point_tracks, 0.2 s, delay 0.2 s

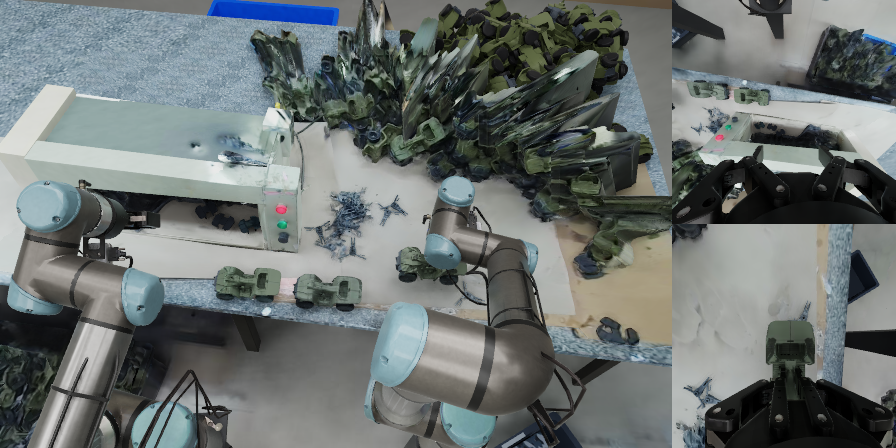R 258 95 1312, 0 54 84, -7 84 -54, 18. L -420 1 1015, -2 9 100, -100 4 -2, 88. Camera 1269, 0 -54 -84
0: (441.6, 236.4, 1.211)
1: (433.1, 253.6, 1.322)
2: (433.6, 266.1, 1.302)
10: (105.4, 218.7, 0.895)
11: (105.2, 225.5, 1.014)
12: (158.0, 223.5, 1.016)

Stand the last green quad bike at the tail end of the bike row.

0: (416.2, 270.3, 1.197)
1: (409.9, 287.9, 1.304)
2: (409.9, 294.9, 1.293)
10: (105.4, 218.7, 0.895)
11: (105.1, 225.5, 1.014)
12: (157.9, 223.5, 1.016)
